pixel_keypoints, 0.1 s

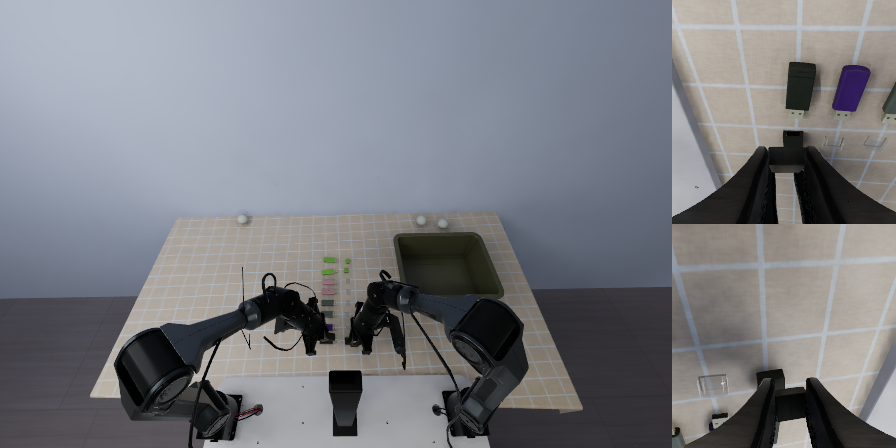R 54 329 796, -29 75 59, 7 64 -77, 19. L -35 301 764, 39 61 69, -1 -74 67, 18. Camera 866, -1 -62 -78

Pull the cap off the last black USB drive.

R537639497521669489522678507 L463639492485658485484670501
